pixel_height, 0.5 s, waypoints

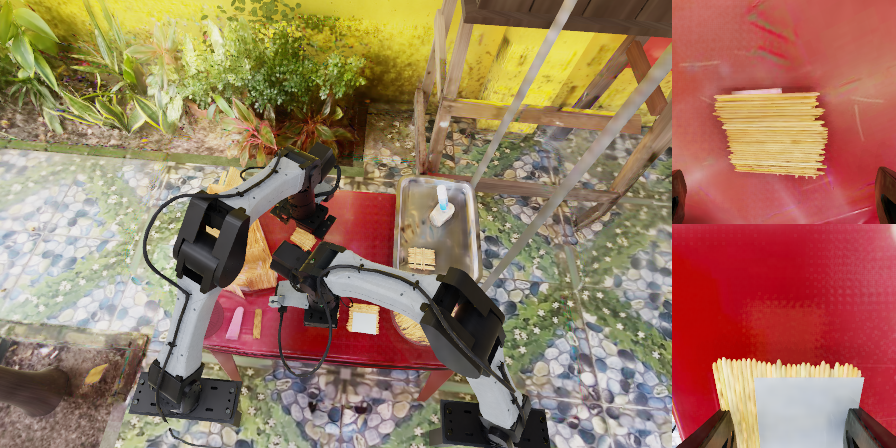R -11 871 287, -1 100 1, 8 -1 100, 53. L -59 870 495, 0 100 0, 87 0 -50, 94. Camera 919, 2 86 50, 100 -2 0

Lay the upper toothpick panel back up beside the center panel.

R325313046499501498496 L304228051500499500501
